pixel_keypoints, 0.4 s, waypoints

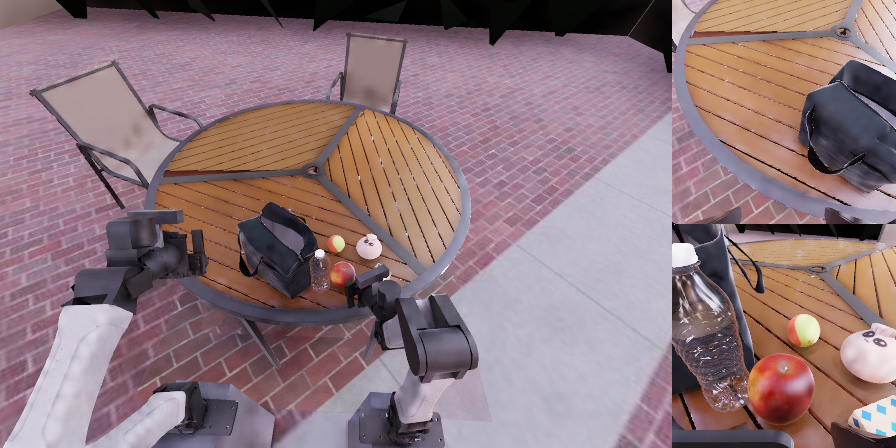R 65 200 884, -44 -44 78, 89 -32 31, 74. L -352 95 655, -6 -17 98, 100 -2 6, 74. Camera 883, 3 -64 -76

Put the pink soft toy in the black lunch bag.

R540632502506603502531585503 L326588502375560502335562502
